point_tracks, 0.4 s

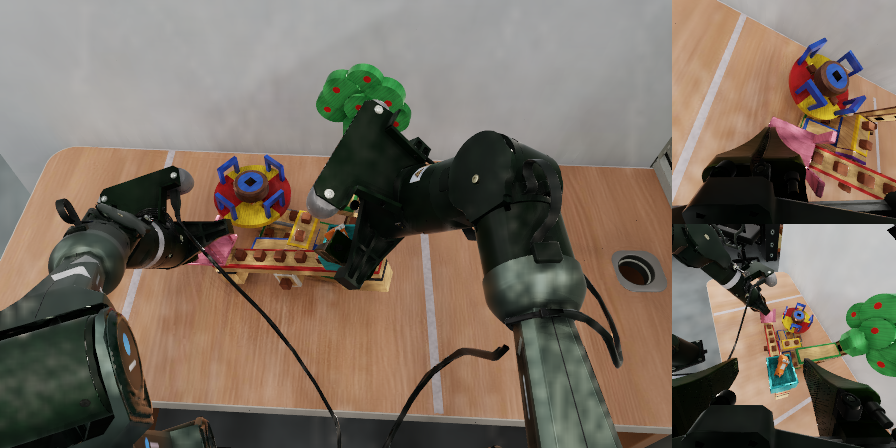R 10 -5 571, -52 13 85, 45 -80 40, 79. L -202 30 758, 16 5 99, 95 -29 -14, 0. Camera 712, 0 -58 -81
0: (417.9, 200.4, 0.469)
1: (323.8, 257.6, 0.551)
2: (364.9, 183.8, 0.590)
10: (150.7, 243.8, 0.640)
11: (199.9, 243.0, 0.756)
12: (187.1, 247.0, 0.759)

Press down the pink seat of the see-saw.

0: (419.2, 197.3, 0.467)
1: (324.4, 256.2, 0.548)
2: (366.3, 181.9, 0.589)
10: (149.6, 231.7, 0.623)
11: (200.5, 231.3, 0.739)
12: (187.4, 235.3, 0.742)
